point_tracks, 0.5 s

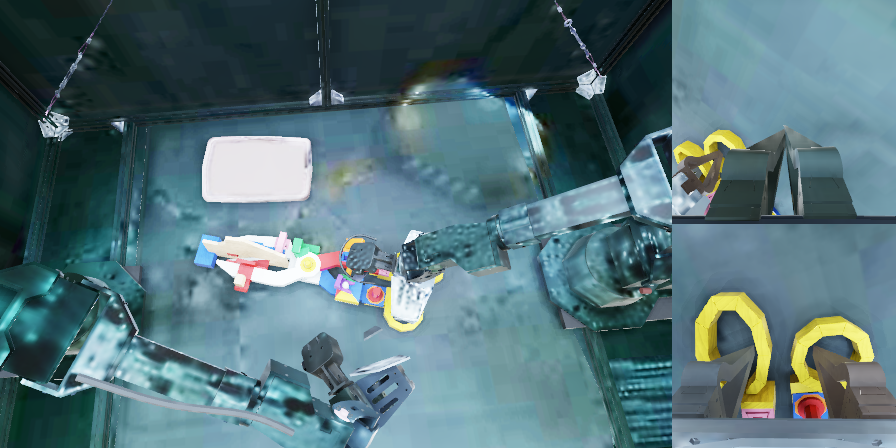R 135 119 790, 0 37 93, -26 90 -36, 55. L 69 268 668, 33 15 93, -75 64 17, 0. Camera 795, -1 -37 -93
0: (421.4, 271.2, 0.678)
1: (413.5, 269.7, 0.803)
2: (405.2, 308.3, 0.777)
10: (358.3, 417.9, 0.556)
11: (375.2, 400.3, 0.670)
12: (385.1, 393.0, 0.666)

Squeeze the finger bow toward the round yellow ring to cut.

0: (421.5, 271.1, 0.679)
1: (413.1, 272.1, 0.802)
2: (405.7, 305.2, 0.780)
10: (358.3, 417.9, 0.556)
11: (375.2, 400.4, 0.670)
12: (385.1, 393.1, 0.666)
